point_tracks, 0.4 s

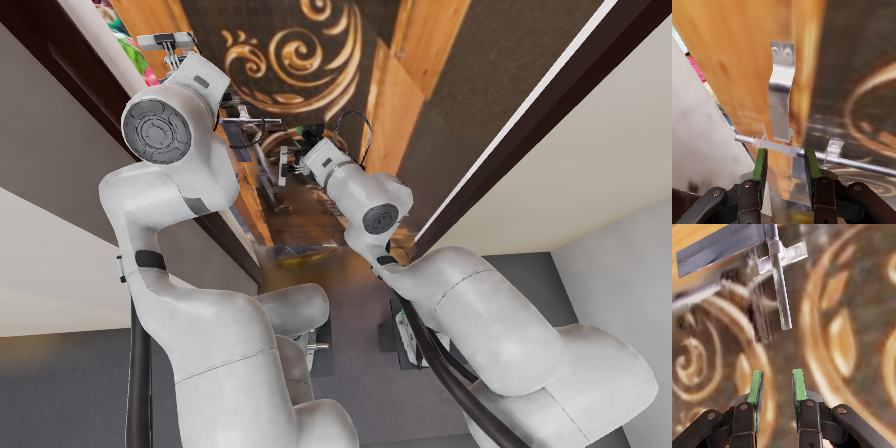R -87 -219 702, -49 -62 61, 14 -75 -64, 30. L -287 -263 600, -26 -47 84, 96 -24 16, 37. Camera 1610, 4 -42 -91
0: (323.5, 159.6, 0.629)
1: (300.7, 146.0, 0.718)
2: (301.9, 127.2, 0.686)
10: (192.5, 108.5, 0.499)
11: (215.7, 99.1, 0.604)
12: (188.1, 103.7, 0.595)

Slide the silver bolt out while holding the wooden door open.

0: (312.4, 153.0, 0.629)
1: (289.1, 140.4, 0.716)
2: (288.0, 121.3, 0.681)
10: (189.6, 100.1, 0.493)
11: (211.7, 90.4, 0.596)
12: (183.6, 95.6, 0.586)
